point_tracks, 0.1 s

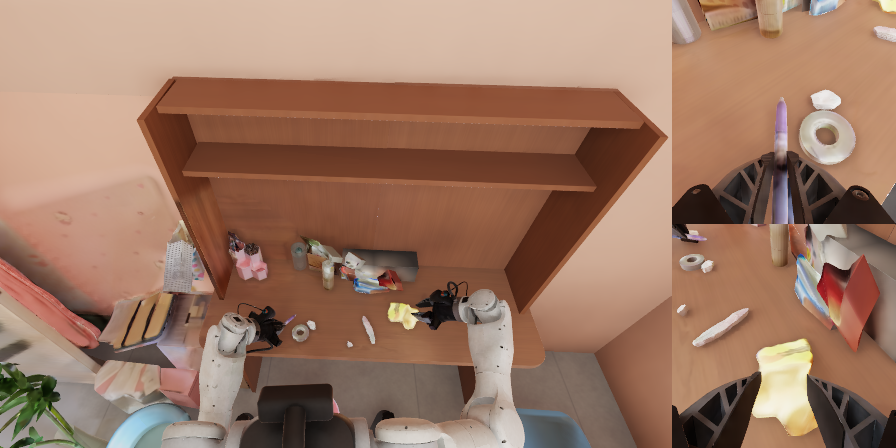R 282 297 1195, -66 19 73, 48 -64 60, 36. L -190 352 1202, 47 16 87, 71 52 -48, 9. Camera 1170, 1 -68 -73
0: (449.7, 310.5, 1.107)
1: (415.5, 317.4, 1.178)
2: (421.0, 304.5, 1.211)
10: (257.7, 329.7, 1.098)
11: (283.6, 329.0, 1.195)
12: (278.2, 323.4, 1.210)

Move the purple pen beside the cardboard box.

0: (449.7, 310.5, 1.107)
1: (415.5, 317.4, 1.178)
2: (421.0, 304.6, 1.211)
10: (262.8, 319.5, 1.120)
11: (286.8, 318.5, 1.220)
12: (283.1, 314.9, 1.229)
